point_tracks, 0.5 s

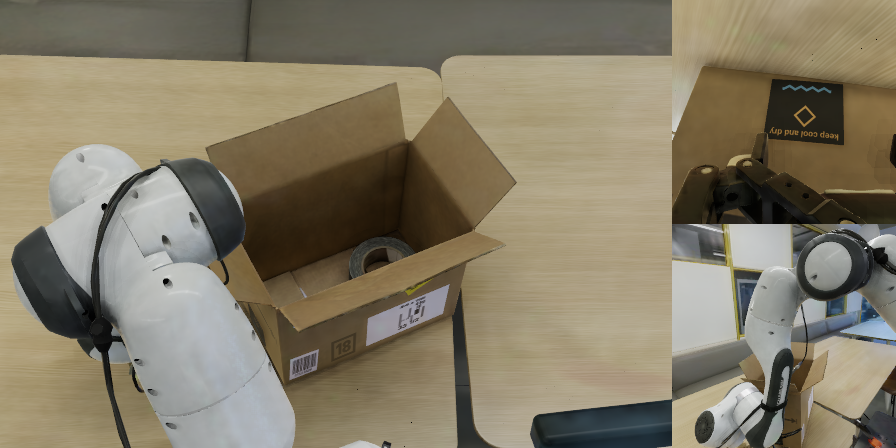R -174 147 1388, 69 25 68, -41 -64 65, 89. Camera 1300, 0 -57 -82
0: (174.9, 297.2, 1.307)
1: (244.0, 333.9, 1.353)
2: (223.2, 288.5, 1.423)

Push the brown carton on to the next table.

0: (194.2, 289.0, 1.313)
1: (262.3, 325.7, 1.359)
2: (240.5, 281.1, 1.430)
